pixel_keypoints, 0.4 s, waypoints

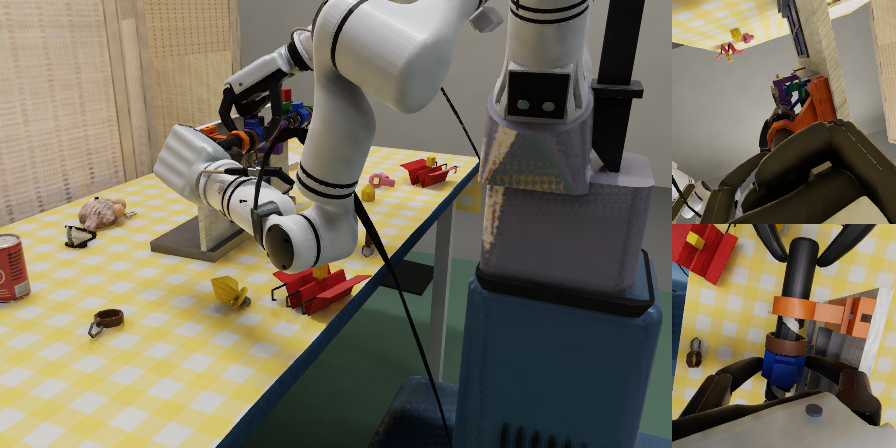R -130 -137 916, -4 99 10, -98 -6 19, 35, tips -7 72 134, -6 128 141, -14 89 85, -32 88 81, -51 93 79. L -160 -110 841, 36 -32 87, -89 -41 22, 22, tips 13 74 133, 16 119 139, 20 86 84, 37 87 77, 55 94 72. Camera 391, 0 -93 -35

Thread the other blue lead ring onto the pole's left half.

R417253492421370496408370489m500500500l500500500 L340416500383382497396390503t500499500i500500500l500500500
